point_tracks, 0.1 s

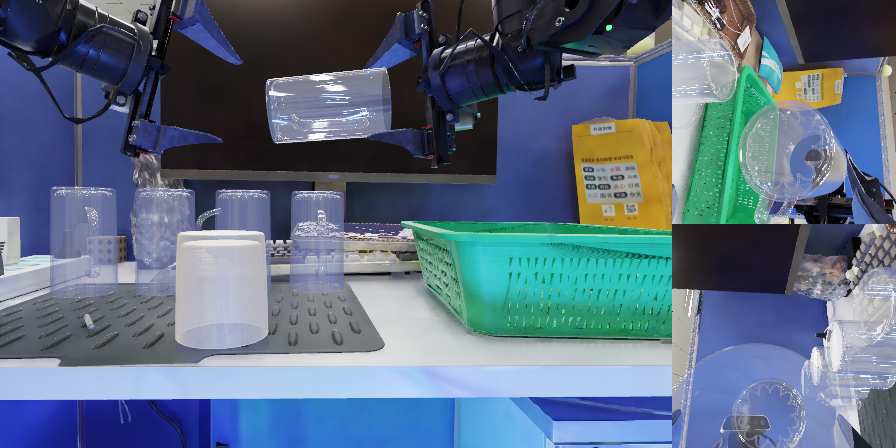R 43 -140 485, -75 7 65, 9 100 0, 75. L -121 -133 449, 69 18 70, 25 -97 0, 87. Camera 119, 1 -100 -4
0: (473.8, 71.3, 0.406)
1: (369.2, 61.7, 0.485)
2: (376.7, 144.2, 0.485)
10: (100.6, 45.7, 0.365)
11: (234.8, 50.7, 0.449)
12: (210.1, 147.5, 0.448)

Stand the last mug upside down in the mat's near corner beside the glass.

0: (469.1, 74.7, 0.404)
1: (367.7, 65.4, 0.482)
2: (368.7, 133.2, 0.483)
10: (98.7, 46.8, 0.361)
11: (232.3, 38.8, 0.442)
12: (218.5, 140.6, 0.443)
